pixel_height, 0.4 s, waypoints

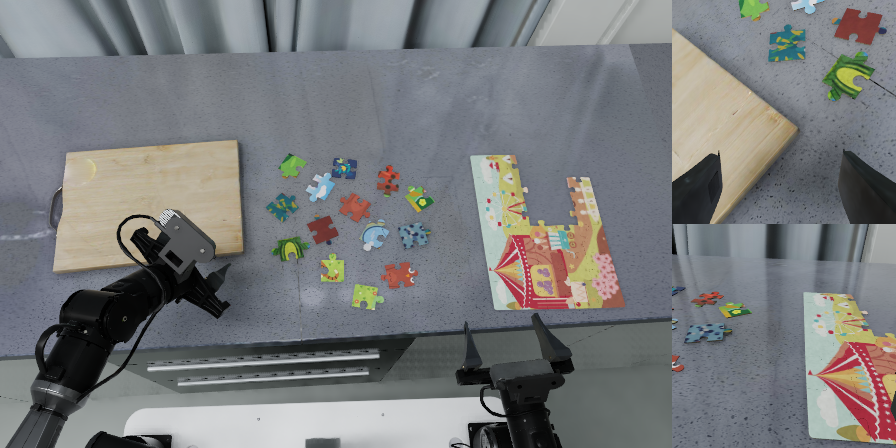R 283 783 182, -9 14 99, 99 -8 10, 104. L -176 740 279, 34 72 61, 76 17 -63, 61. Camera 859, 3 91 41, 100 -3 0

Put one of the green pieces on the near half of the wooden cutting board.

L280237094472546507500
